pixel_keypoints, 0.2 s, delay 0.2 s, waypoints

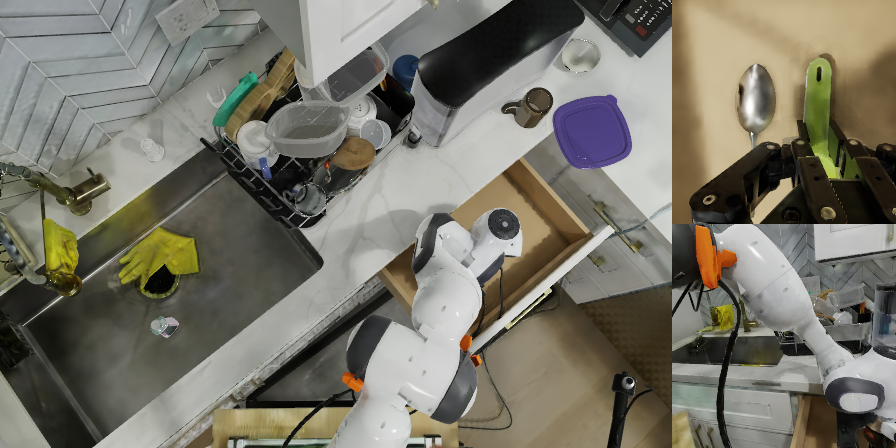R 334 76 1608, -2 23 97, -62 -77 17, 22. Camera 1642, 0 -21 -98

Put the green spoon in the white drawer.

R640529503632546504628537501
